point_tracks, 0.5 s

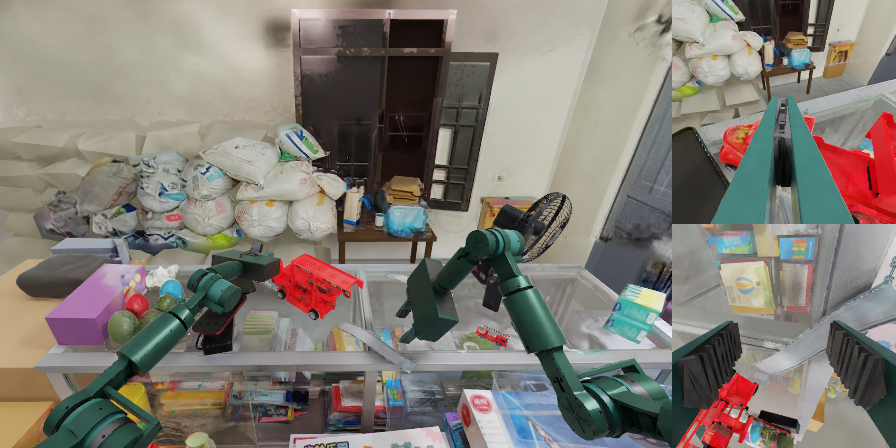R 162 243 761, -32 70 64, -2 67 -74, 60. L -197 97 946, 29 -7 95, 95 14 -28, 0. Base. Camera 614, 0 -90 -44
0: (429.8, 298.4, 0.684)
1: (401.9, 311.5, 0.791)
2: (406.6, 341.9, 0.732)
10: (246.7, 264.7, 0.831)
11: (272.3, 257.3, 0.943)
12: (266.3, 256.2, 0.949)
base: (0.000, 0.000, 0.000)

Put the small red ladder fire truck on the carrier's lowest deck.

0: (474.7, 295.0, 0.682)
1: (429.1, 310.8, 0.769)
2: (457.3, 334.1, 0.749)
10: (246.8, 264.7, 0.832)
11: (272.3, 257.3, 0.943)
12: (266.3, 256.2, 0.949)
